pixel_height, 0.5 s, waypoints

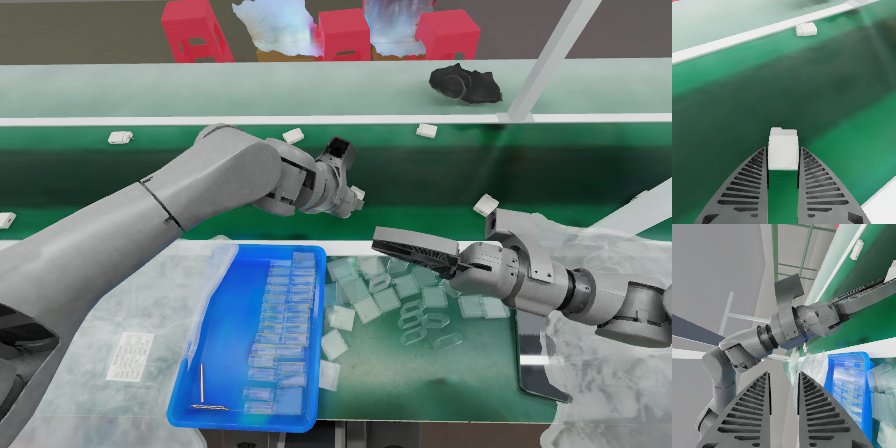R 64 385 206, -95 -1 30, 4 99 17, 36. L 24 553 407, 30 82 49, 86 -1 -51, 41. Camera 585, -2 85 52, 100 2 0

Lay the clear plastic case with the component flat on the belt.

R383240201500500500501 L350202022500500501495
